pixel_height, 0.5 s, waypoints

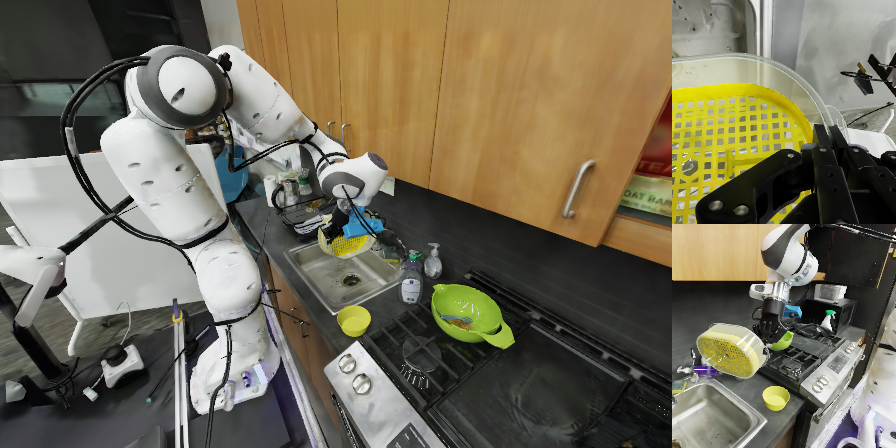R -50 475 789, -44 85 29, -80 -22 -56, 6. Camera 763, -2 46 89, 100 5 0

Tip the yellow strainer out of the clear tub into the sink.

R326252204500501506494
